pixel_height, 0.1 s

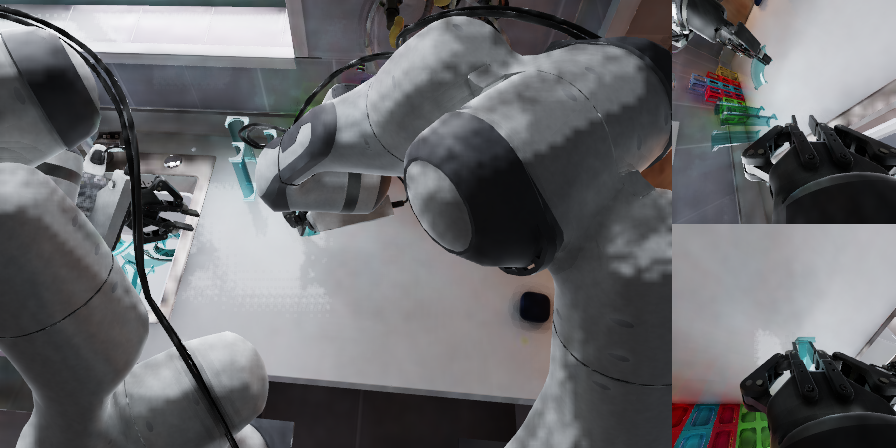R -106 864 540, -29 96 -2, -89 -28 -37, 23. L -332 852 558, 73 67 14, -47 64 -61, 27. Camera 1117, -5 84 53, 100 6 0

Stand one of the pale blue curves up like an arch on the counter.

R332223260501507495477 L169224253498495510501
